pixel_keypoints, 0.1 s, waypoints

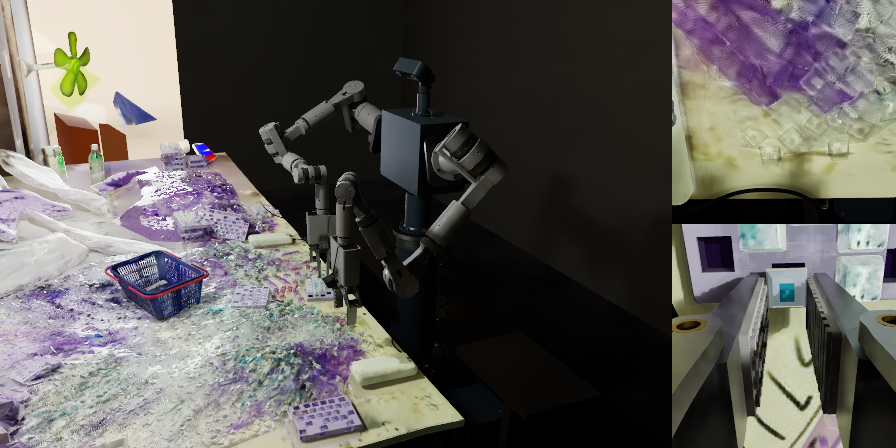R -40 153 1928, 1 94 33, -100 4 -8, 15. L 22 227 1509, 0 93 36, -34 -33 88, 81. Camera 841, 0 -94 -34

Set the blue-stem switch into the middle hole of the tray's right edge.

R487520500491572500483573500 L509571501502621501516650501
